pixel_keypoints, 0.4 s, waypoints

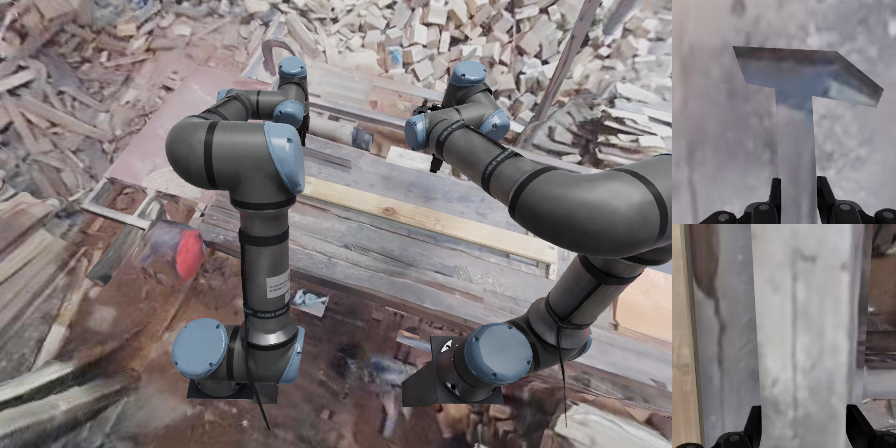R 296 -183 1102, -1 51 86, 33 -81 48, 60. L -120 -260 1247, -1 49 87, 34 -81 47, 27. Camera 991, 2 -50 -87

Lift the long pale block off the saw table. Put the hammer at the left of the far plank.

R609366500598417509600401491 L462348503465384497464390508
